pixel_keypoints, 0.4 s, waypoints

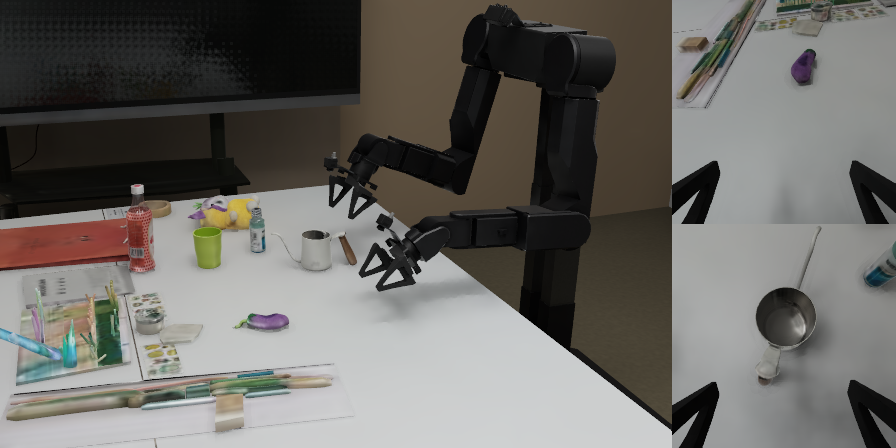R 16 -39 1961, -45 89 7, -47 -30 83, 99. L 78 117 1681, -80 59 -14, -32 -22 92, 99. Base. Camera 779, 0 -94 -34

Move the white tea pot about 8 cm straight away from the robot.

R529413500517486502496468499 B519500500
